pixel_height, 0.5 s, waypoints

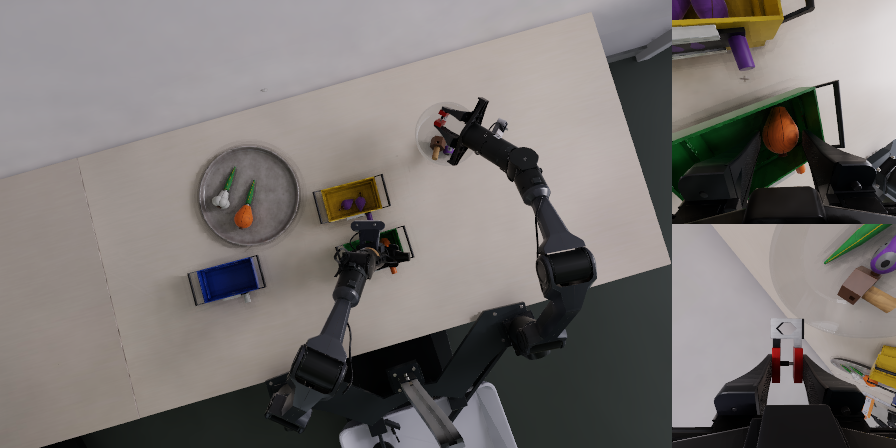R 260 1328 300, -65 50 57, -34 48 -81, 37. L 122 1434 -18, 33 94 11, 94 -33 0, 53. Camera 1481, 0 100 4, 100 0 0

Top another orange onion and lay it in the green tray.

R445119153500500500497 L362237120510504504507
